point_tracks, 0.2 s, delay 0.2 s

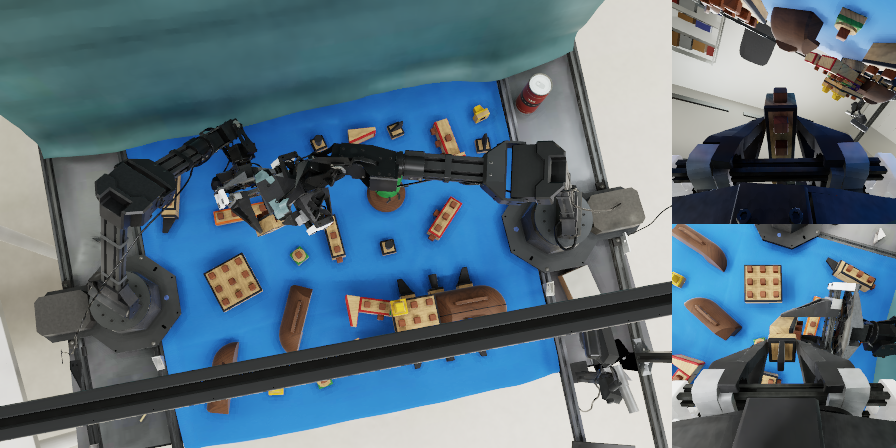R -98 -25 1206, -50 39 77, -48 -87 13, 30. L -142 0 1285, 37 93 -6, 82 -30 48, 31. Camera 1399, 0 -21 -98
0: (314.0, 183.2, 1.113)
1: (290.8, 222.2, 1.202)
2: (278.5, 199.4, 1.209)
10: (245.1, 169.8, 1.292)
11: (277.3, 220.1, 1.297)
12: (255.4, 227.6, 1.272)

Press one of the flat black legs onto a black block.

0: (310.8, 185.4, 1.115)
1: (284.2, 217.6, 1.207)
2: (279.3, 208.7, 1.209)
10: (244.6, 169.8, 1.287)
11: (270.4, 222.6, 1.284)
12: (261.8, 225.5, 1.275)
